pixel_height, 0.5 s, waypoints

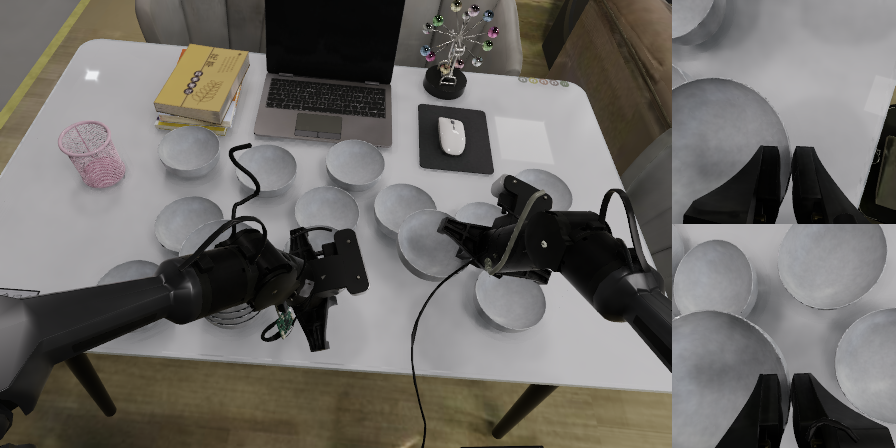R 241 558 328, -10 90 42, 91 25 -33, 6. L 27 589 274, 37 88 30, 21 24 -95, 7. Camera 691, 6 83 56, 100 -7 0

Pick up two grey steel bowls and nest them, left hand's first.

R469260126497499499494 L329325053494498500493
